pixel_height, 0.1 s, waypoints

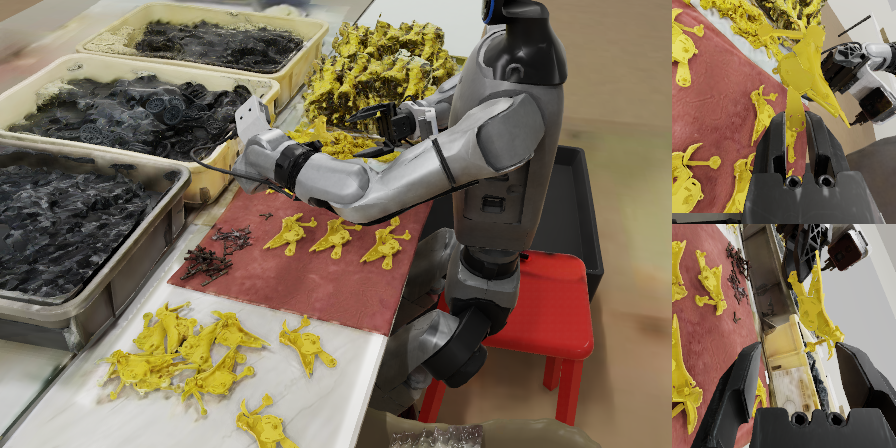R 35 565 1000, -86 1 -51, -20 -93 32, 56. L -36 554 929, 44 35 83, 67 -75 -4, 15. Camera 687, 0 60 80, 100 0 0

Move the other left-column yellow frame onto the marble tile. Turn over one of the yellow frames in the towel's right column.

R363143112499501478501 L310160120498503517485
